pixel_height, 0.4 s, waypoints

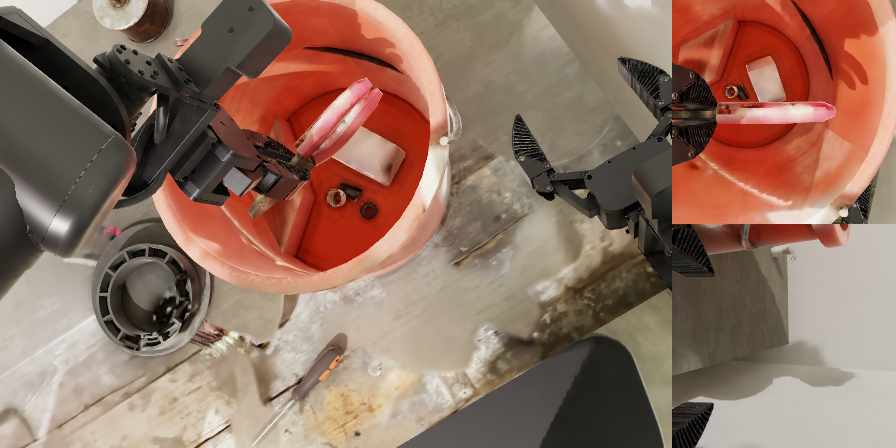R 51 707 219, -44 27 86, 89 -1 46, 105. L -214 621 126, 24 97 1, 63 -15 -76, 9. Camera 855, -26 96 11, 97 26 0

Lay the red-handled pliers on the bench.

L197144304526498513491
